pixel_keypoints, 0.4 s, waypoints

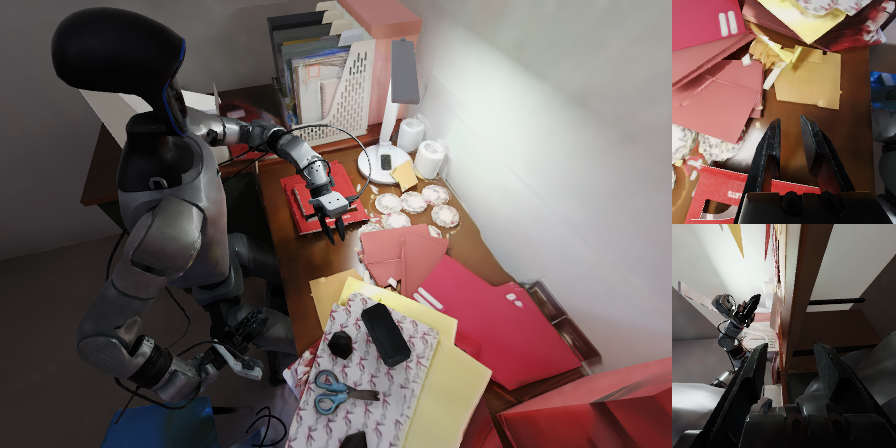R -162 205 647, 67 -54 51, -9 62 78, 47. L 3 36 691, 32 93 18, -89 36 -29, 19. Camera 647, 0 -60 -80

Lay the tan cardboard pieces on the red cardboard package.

R381700500426629504429644496 L489468489497544490509537485
